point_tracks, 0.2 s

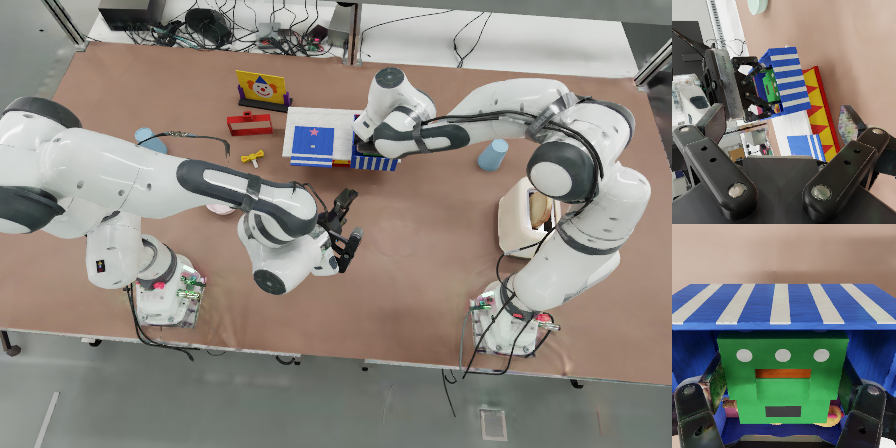R 124 -242 1228, -1 30 95, -100 -7 1, 72. L 34 -48 985, 47 -46 76, -29 73 62, 85. Camera 1190, 2 -40 -92
0: (378.4, 129.8, 1.114)
1: (388.1, 150.8, 1.227)
2: (359.9, 148.8, 1.228)
10: (326.9, 227.1, 0.894)
11: (343.2, 220.5, 1.017)
12: (355.6, 190.0, 0.952)

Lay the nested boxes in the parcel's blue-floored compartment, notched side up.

0: (378.9, 126.8, 1.118)
1: (382.3, 147.4, 1.233)
2: (366.5, 146.4, 1.233)
10: (326.9, 226.9, 0.894)
11: (343.1, 220.4, 1.017)
12: (355.6, 189.9, 0.952)
